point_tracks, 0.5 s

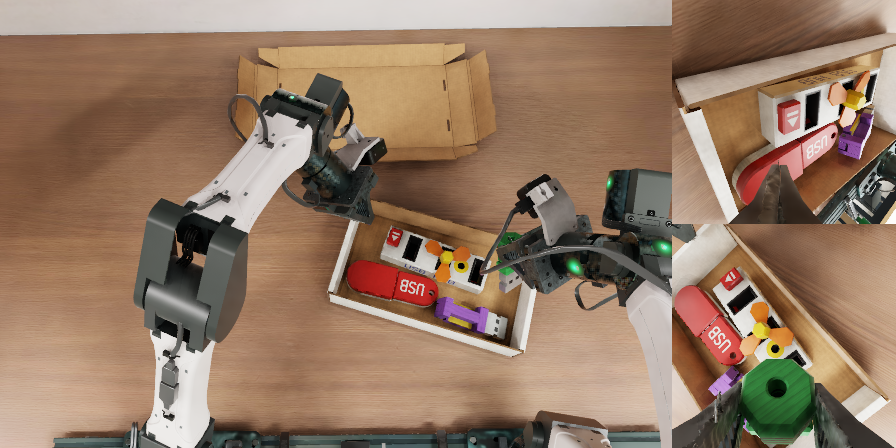R 249 34 764, -42 -5 91, 84 -40 37, 36. L 48 -12 852, 55 52 65, 72 11 -69, 0. Camera 886, -1 -35 -94
0: (586.7, 257.1, 0.655)
1: (500.2, 257.0, 0.753)
2: (529.3, 240.0, 0.774)
10: (323.8, 171.2, 0.773)
11: (372.0, 217.0, 0.845)
12: (362.3, 215.7, 0.859)

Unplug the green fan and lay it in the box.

0: (564.8, 229.6, 0.674)
1: (513.2, 250.4, 0.789)
2: (544.4, 251.2, 0.790)
10: (307.0, 151.8, 0.732)
11: (337.6, 190.9, 0.836)
12: (329.4, 182.5, 0.845)
